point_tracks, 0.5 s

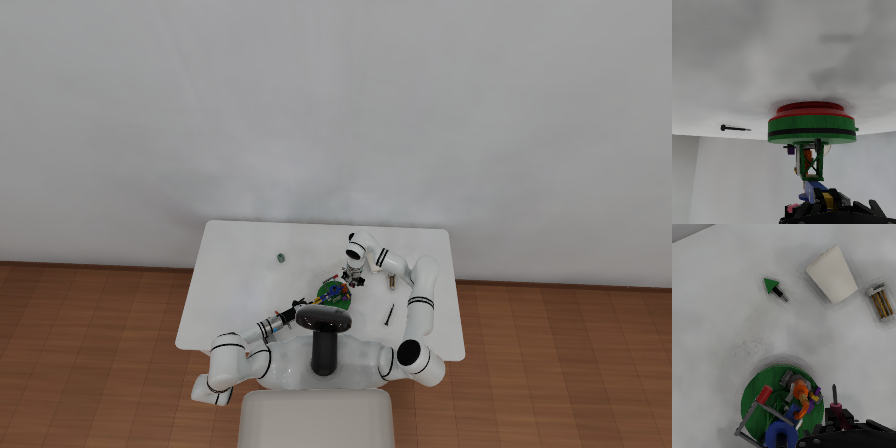R 64 234 1364, -2 51 86, 93 31 -16, 10. L -96 320 1379, 83 -31 47, -52 -73 44, 10. Camera 1473, 1 -50 -86
0: (354.4, 272.2, 1.261)
1: (348.8, 282.8, 1.367)
2: (356.1, 285.5, 1.362)
10: (284.1, 318.8, 1.323)
11: (309.6, 302.3, 1.386)
12: (313.3, 308.6, 1.373)

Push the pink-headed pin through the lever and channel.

0: (345.7, 282.9, 1.229)
1: (341.7, 294.3, 1.333)
2: (347.0, 294.3, 1.333)
10: (284.0, 318.8, 1.323)
11: (310.2, 303.3, 1.384)
12: (312.7, 307.5, 1.375)
